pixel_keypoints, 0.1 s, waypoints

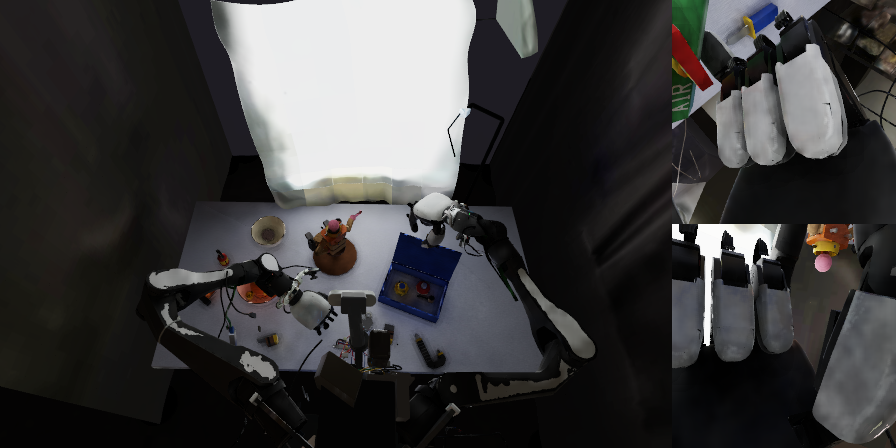R 242 35 1115, -50 66 57, 44 75 -49, 35, tips 33 105 75, 35 44 80, 22 77 10, 38 76 -3, 52 74 -17. L -60 262 1160, -8 55 83, 77 57 -30, 32, tips 33 -97 74, 33 -39 77, 21 -71 12, 36 -70 -1, 51 -70 -13. Camera 1200, -2 -53 -85

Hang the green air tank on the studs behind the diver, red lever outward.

R611476500577505502590531498t500499500i500501500 L487597506489619515484612506
